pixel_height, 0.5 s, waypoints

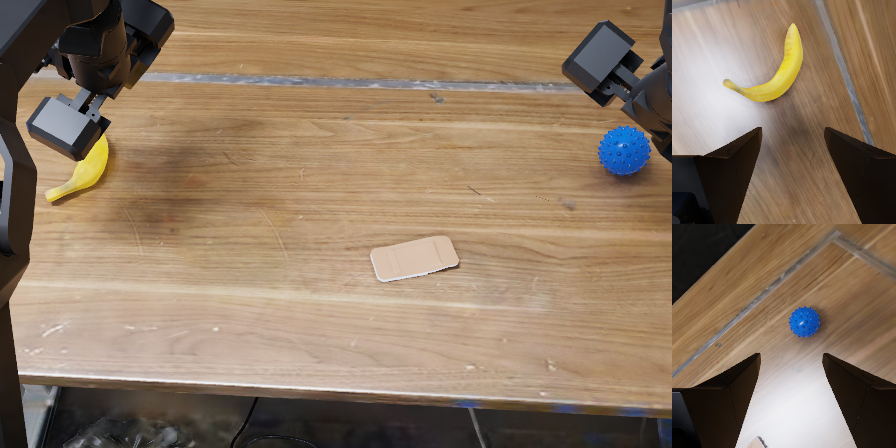R 317 558 582, 12 79 61, 75 33 -57, 56. L -247 584 627, -17 92 36, 45 -25 86, 58. Camera 717, 0 79 62, 100 0 0

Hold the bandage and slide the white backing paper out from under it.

R635117159500500500501 L277169079487463455500
